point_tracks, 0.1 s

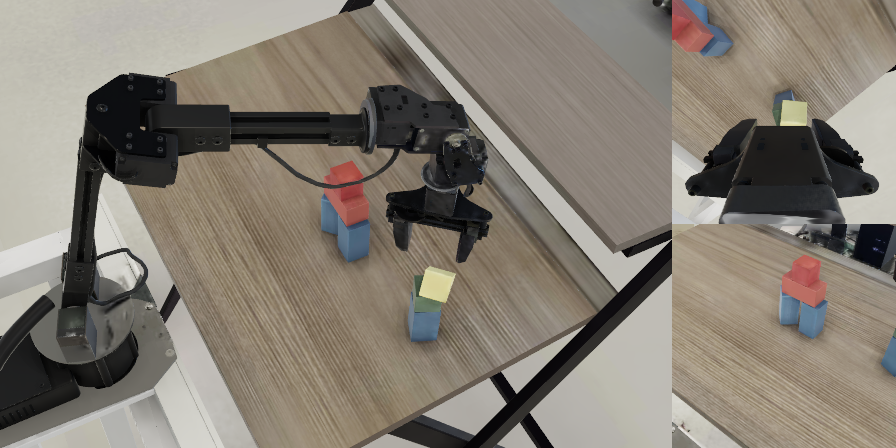R 100 17 929, -2 64 77, 97 20 -14, 50. Camera 870, 1 -64 -76
0: (447.8, 158.4, 0.837)
1: (400.5, 233.9, 0.934)
2: (468.1, 247.7, 0.924)

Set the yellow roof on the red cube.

0: (453.7, 170.2, 0.839)
1: (405.2, 243.2, 0.937)
2: (472.8, 260.6, 0.925)
